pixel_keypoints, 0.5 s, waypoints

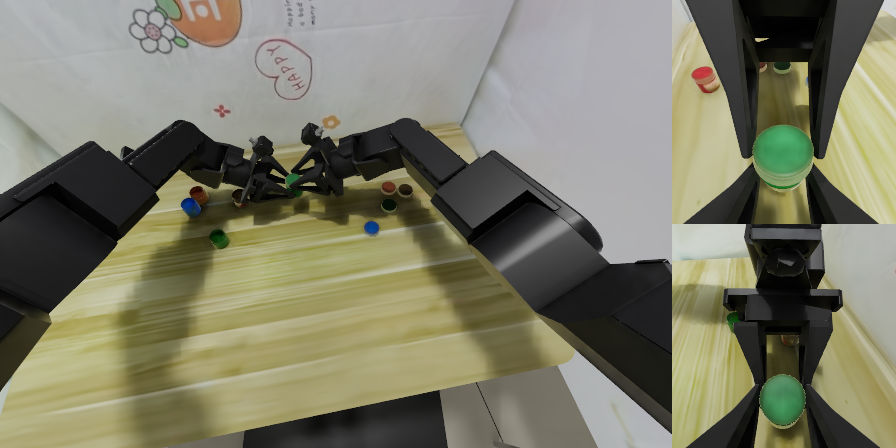R -80 -92 605, -89 22 39, 0 -88 48, 35. L -97 -76 634, 87 24 43, 0 87 -49, 34. Base. Camera 590, 0 -49 -87

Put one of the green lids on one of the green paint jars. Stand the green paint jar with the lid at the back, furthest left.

R511408503457449507459423499 L398419500454459504456434496 B500500501
